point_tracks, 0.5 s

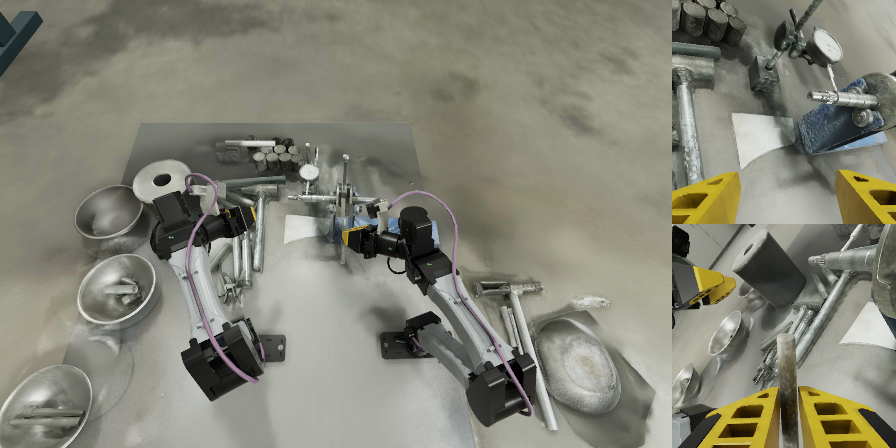R 29 26 838, -88 -19 44, 48 -20 85, 10. L -233 -26 850, 51 -35 79, 83 -7 -56, 50. Camera 969, 2 -52 -85
0: (393.9, 245.2, 0.784)
1: (344.9, 236.0, 0.825)
2: (350.4, 233.2, 0.850)
10: (204.4, 231.2, 0.755)
11: (252.8, 212.4, 0.830)
12: (234.1, 214.9, 0.869)

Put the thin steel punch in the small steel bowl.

0: (385.4, 245.7, 0.764)
1: (333.2, 239.1, 0.784)
2: (335.6, 235.0, 0.801)
10: (245.9, 259.3, 0.757)
11: (302.3, 254.0, 0.772)
12: (291.3, 239.5, 0.833)
